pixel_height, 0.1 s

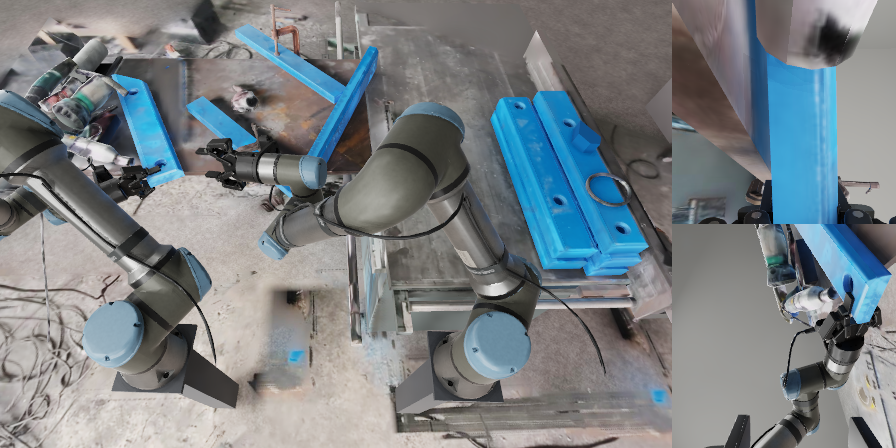R -322 735 633, -94 20 26, 13 95 -28, 65. L -544 931 755, 85 0 53, 0 -100 0, 35. Camera 955, 2 85 52, 100 -2 0

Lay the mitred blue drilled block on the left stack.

R204163221500500500501 L158174034498500498465
